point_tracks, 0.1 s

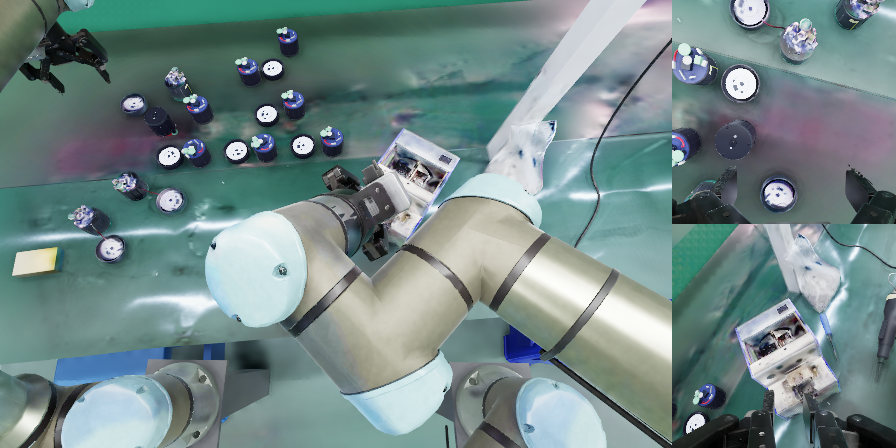R 54 -30 524, 36 -21 91, 50 87 0, 26. L -528 -295 726, 0 37 93, -94 31 -12, 87. Camera 764, -1 -37 -93
0: (344.3, 219.9, 0.415)
1: (363.6, 191.2, 0.524)
2: (378.7, 217.4, 0.524)
10: (40.1, 34.2, 0.615)
11: (59.2, 90.9, 0.720)
12: (111.6, 77.7, 0.733)

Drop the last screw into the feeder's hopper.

0: (331.9, 222.1, 0.466)
1: (353.3, 192.6, 0.572)
2: (368.9, 215.4, 0.571)
10: (40.2, 34.4, 0.615)
11: (59.2, 91.1, 0.720)
12: (111.8, 77.8, 0.733)
